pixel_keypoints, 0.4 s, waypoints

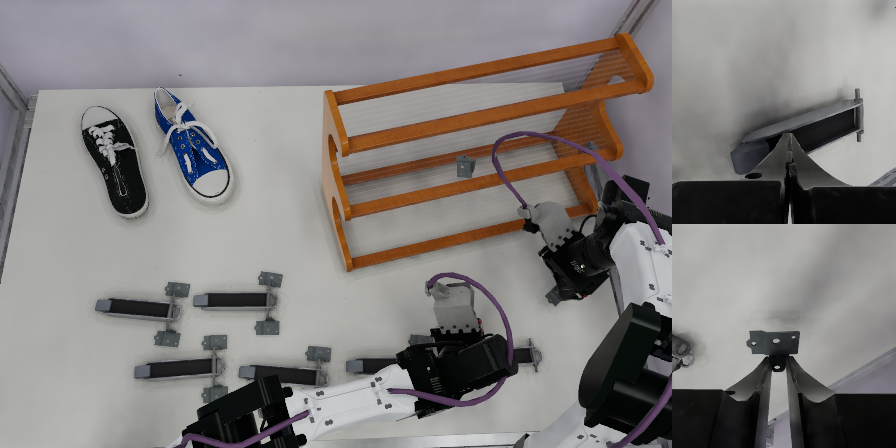R 393 112 1004, -17 31 93, 75 -57 33, 14. L 240 214 980, 45 -24 86, 86 -15 -49, 0. Camera 1003, 4 -42 -91

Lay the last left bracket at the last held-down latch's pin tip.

R736620455697633469709631459 L622744505645694506634695506
